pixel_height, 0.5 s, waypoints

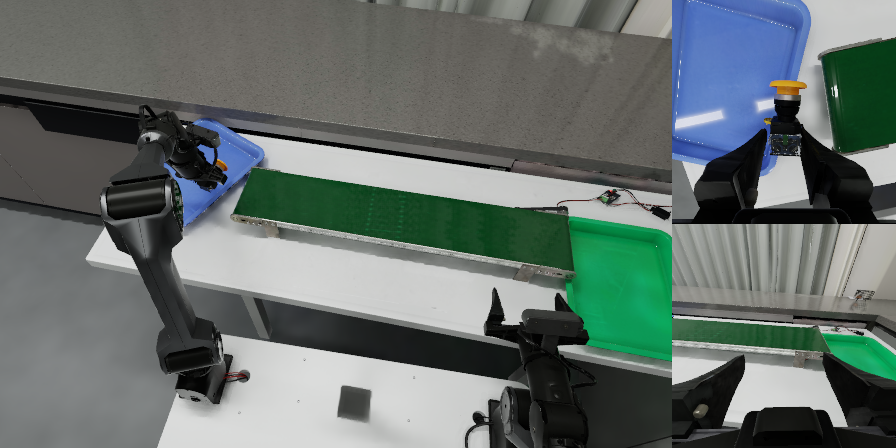R 333 710 327, 14 20 97, 99 -6 -13, 100. L -310 761 650, 11 96 24, 91 0 -42, 35. Camera 866, -1 82 57, 100 1 0

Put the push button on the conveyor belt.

R528299157 L262190114499533500485
